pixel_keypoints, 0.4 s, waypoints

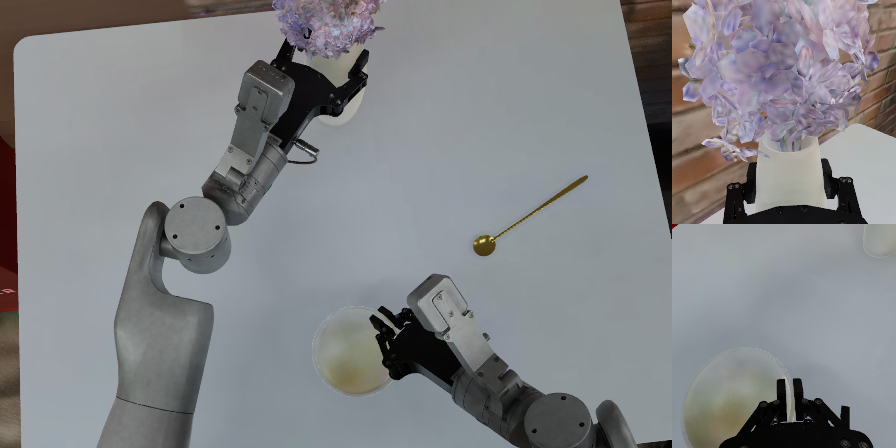R 55 110 947, -61 -36 70, 70 -66 27, 7. L -3 -190 915, 52 -80 29, 85 51 -13, 58. Camera 1010, 0 -25 -97

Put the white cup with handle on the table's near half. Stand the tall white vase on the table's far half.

R624722503543655504555637502 L438367501533272500463213503
